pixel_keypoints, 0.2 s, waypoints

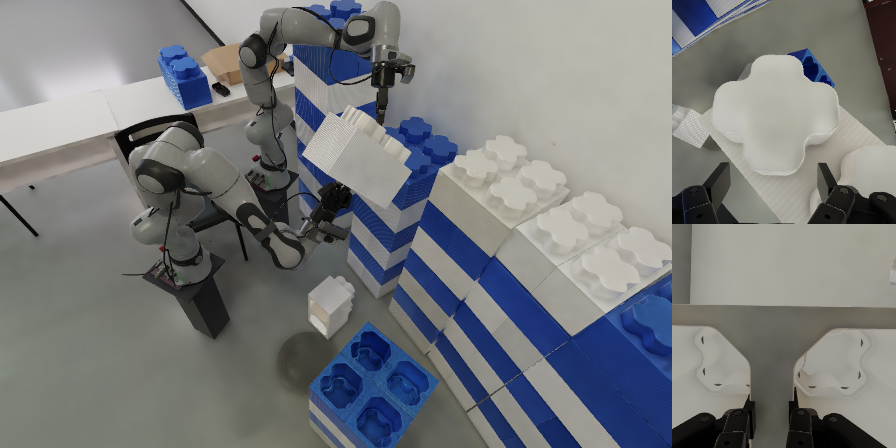R 37 -142 1158, 56 -81 -19, 65 28 70, 26. L 142 -326 1172, -5 99 16, -6 16 -98, 74. Camera 1866, 5 -63 -77

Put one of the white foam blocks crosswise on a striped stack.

R491479500510432508513436492 L542307509542362503541366511
